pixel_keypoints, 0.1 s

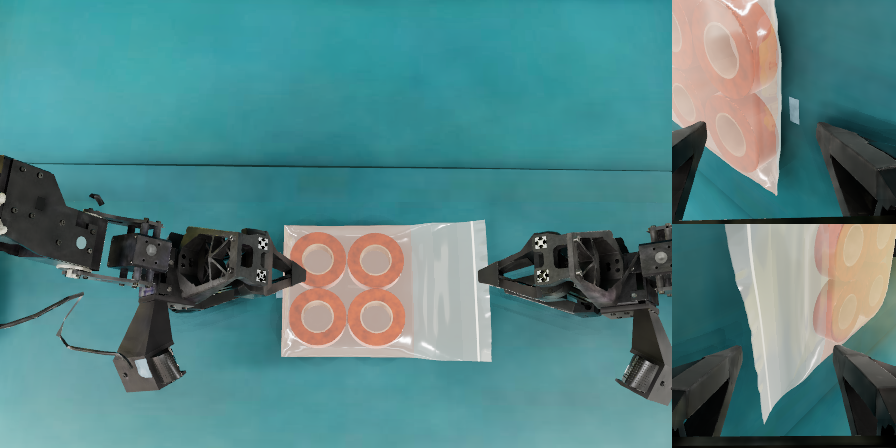R 171 59 762, -79 17 59, -62 -24 -75, 51. L -67 60 781, 72 22 66, -70 20 69, 61. Camera 797, 0 -30 -95

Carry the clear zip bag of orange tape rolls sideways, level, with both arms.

R785573517680605513651588519 L344564506422603503471586501
